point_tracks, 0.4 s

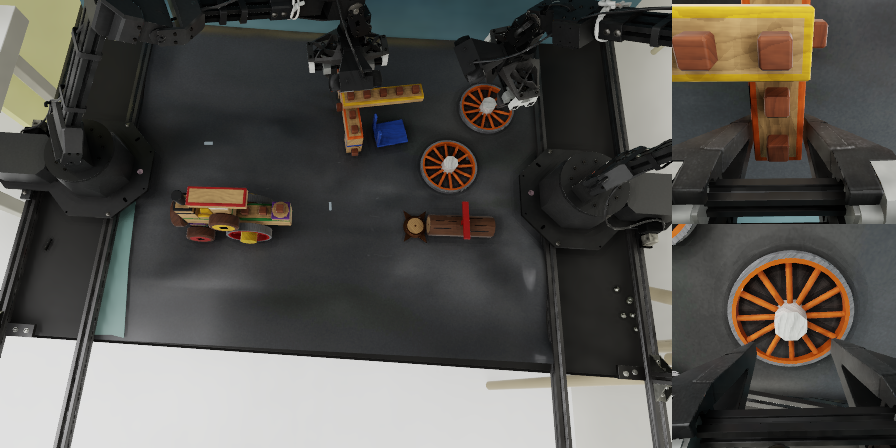R 321 -267 851, -1 27 96, -24 -93 26, 54. L 20 -299 871, -1 29 96, -99 11 -4, 31. Camera 811, 1 -27 -96
0: (521.1, 52.2, 0.736)
1: (501.6, 107.5, 0.841)
2: (489.0, 76.2, 0.861)
10: (348.0, 37.6, 0.756)
11: (333.6, 80.3, 0.870)
12: (358.0, 77.9, 0.872)

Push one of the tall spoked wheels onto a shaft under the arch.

0: (520.3, 56.1, 0.745)
1: (501.4, 110.7, 0.850)
2: (488.8, 79.6, 0.870)
10: (348.0, 34.4, 0.745)
11: (341.1, 77.8, 0.859)
12: (350.8, 76.7, 0.860)
